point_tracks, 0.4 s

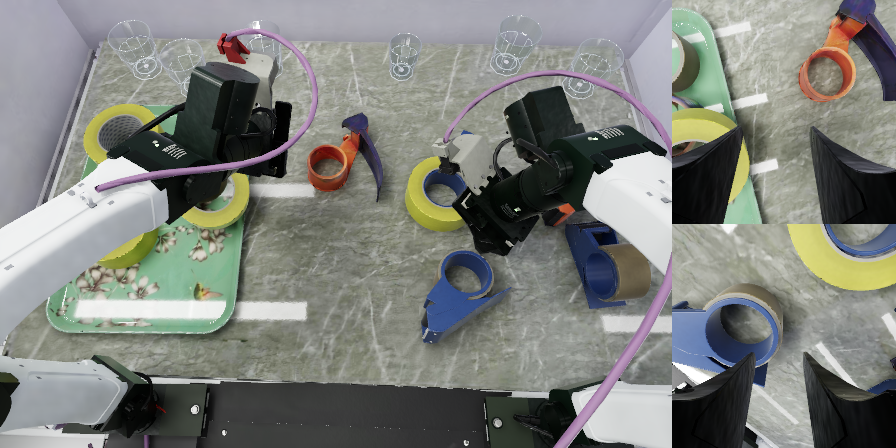R 225 17 668, -30 24 92, 63 -68 38, 38. L -106 -116 674, 22 -41 88, 97 21 -15, 54. Camera 731, -2 -40 -92
0: (543.9, 214.7, 0.557)
1: (475.6, 249.0, 0.657)
2: (494.8, 222.6, 0.679)
10: (232.2, 172.1, 0.568)
11: (289.4, 152.3, 0.668)
12: (243.5, 143.6, 0.679)

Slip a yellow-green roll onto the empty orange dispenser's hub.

0: (543.9, 214.7, 0.557)
1: (475.6, 248.9, 0.657)
2: (494.6, 222.6, 0.679)
10: (224.8, 202.6, 0.563)
11: (273.7, 173.5, 0.669)
12: (225.9, 161.8, 0.667)
